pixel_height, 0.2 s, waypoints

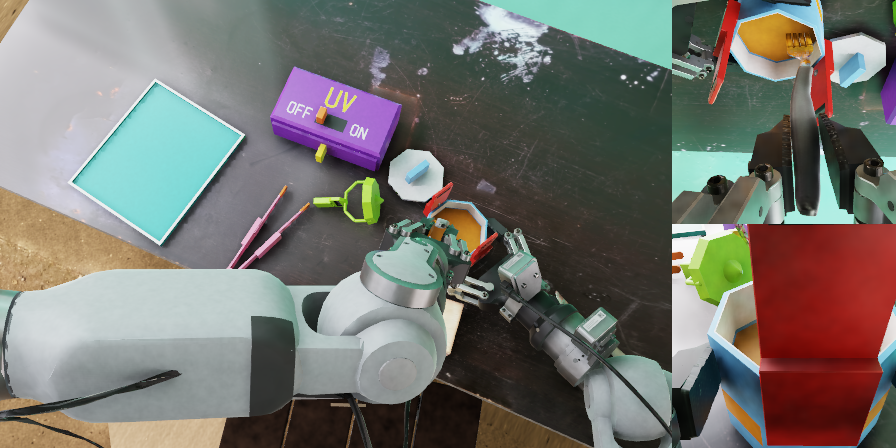R 159 824 240, -58 30 75, 79 0 61, 78. L 123 704 211, 32 78 54, -91 9 40, 15. Camera 863, 0 96 29, 100 0 0

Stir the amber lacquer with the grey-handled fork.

R452231039500500500482 L447239158499500500485
